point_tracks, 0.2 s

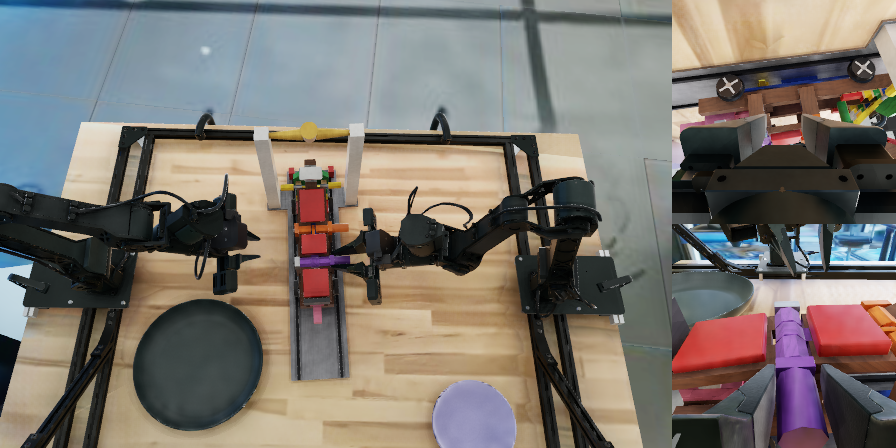R 2 72 998, -97 12 21, -2 -91 41, 24. L -162 47 986, 69 14 71, -6 -96 26, 31. Camera 1037, 2 -40 -92
0: (397.2, 253.8, 0.973)
1: (337.5, 270.6, 0.989)
2: (337.0, 249.8, 1.007)
10: (199.9, 240.5, 0.902)
11: (253.6, 235.3, 0.993)
12: (254.1, 260.5, 0.980)

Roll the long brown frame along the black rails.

0: (395.7, 240.2, 0.984)
1: (336.7, 257.0, 1.000)
2: (336.1, 236.8, 1.018)
10: (200.0, 240.4, 0.902)
11: (253.6, 235.2, 0.993)
12: (254.1, 260.5, 0.980)
